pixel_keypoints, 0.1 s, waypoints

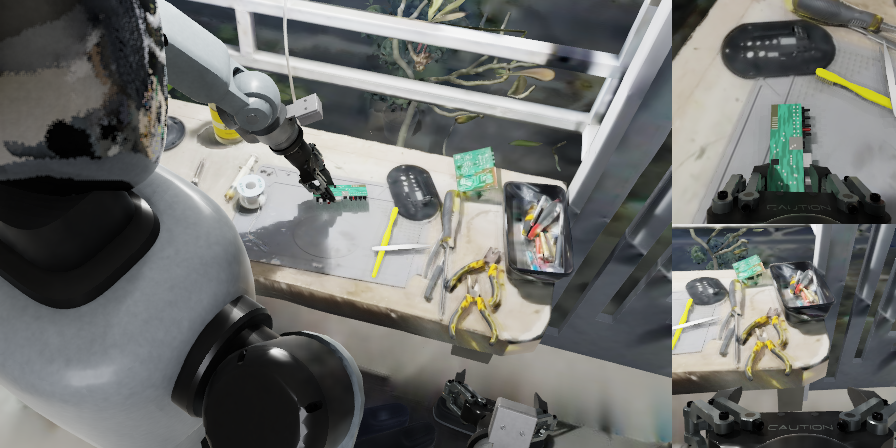R 236 228 856, 28 -22 93, 94 27 -21, 101. L -8 -66 1224, 46 49 74, 10 80 -59, 39. Camera 984, 1 -59 -80

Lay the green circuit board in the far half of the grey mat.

L469408509498463518498452499
